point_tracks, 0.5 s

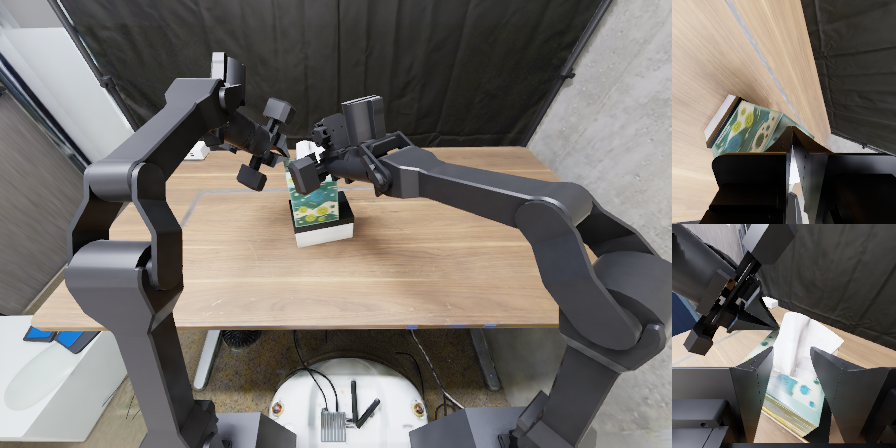R -46 -139 548, -61 -25 76, 75 -48 45, 41. L -118 -158 586, 40 8 91, 42 -90 -11, 0. Camera 545, -1 -69 -73
0: (350.4, 164.1, 0.457)
1: (303.4, 165.6, 0.534)
2: (325.6, 155.3, 0.561)
10: (249.0, 136.2, 0.476)
11: (287.4, 152.7, 0.585)
12: (284.0, 160.7, 0.587)

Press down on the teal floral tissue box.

0: (345.9, 164.5, 0.465)
1: (300.2, 165.4, 0.542)
2: (322.6, 155.4, 0.570)
10: (250.2, 141.3, 0.485)
11: (288.2, 156.7, 0.593)
12: (285.0, 164.6, 0.595)
